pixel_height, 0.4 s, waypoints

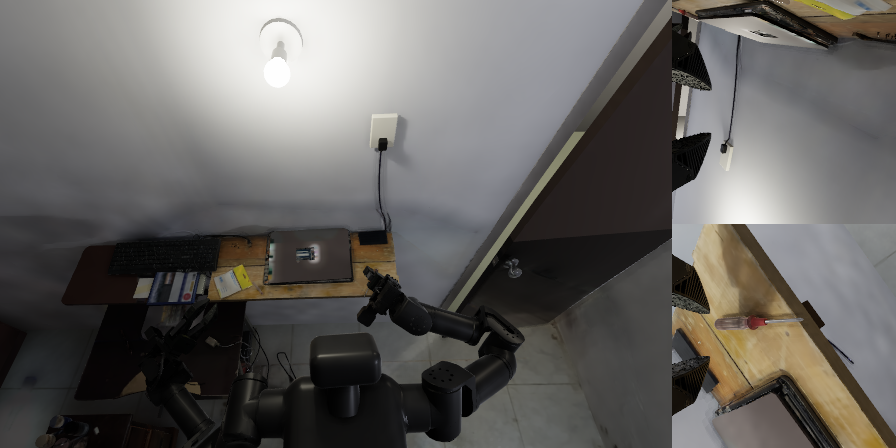R 121 1150 559, -5 75 66, -83 -40 39, 41. L -415 1046 408, 61 -18 78, -30 -96 1, 41. Camera 1206, -2 83 56, 100 2 0

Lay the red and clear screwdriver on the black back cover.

R374277021499499500499 L212304160500500500501
